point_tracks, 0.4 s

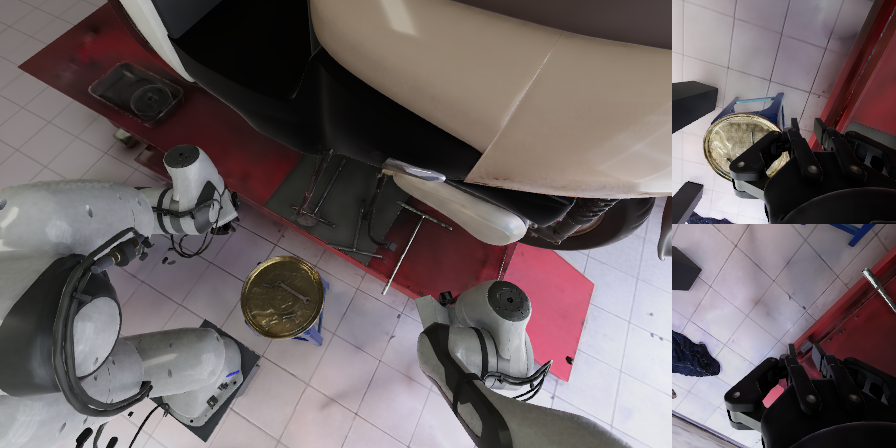R 283 261 829, 0 39 92, -20 -90 39, 31. L -308 -1 941, 0 40 92, 23 -89 39, 30. Camera 1296, 0 -39 -92
0: (459.9, 317.6, 0.719)
1: (446.7, 333.1, 0.820)
2: (440.2, 313.4, 0.839)
10: (219.2, 205.8, 0.831)
11: (235.7, 216.5, 0.950)
12: (229.9, 231.3, 0.931)

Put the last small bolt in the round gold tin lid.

0: (459.8, 317.5, 0.719)
1: (446.6, 332.9, 0.820)
2: (440.2, 313.5, 0.839)
10: (219.6, 205.8, 0.833)
11: (236.1, 216.5, 0.953)
12: (230.2, 231.4, 0.933)
